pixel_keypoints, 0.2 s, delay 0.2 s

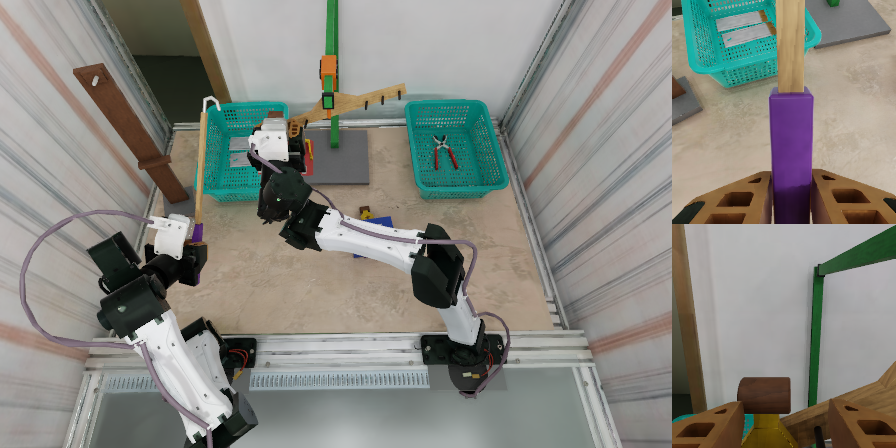R -109 -195 727, 3 -94 33, 100 1 -5, 41. L -290 45 761, 21 -39 90, 97 22 -13, 16. Camera 950, -1 -49 -87

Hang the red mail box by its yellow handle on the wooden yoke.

R437436500422354495456351497 L324577500366535501356531499
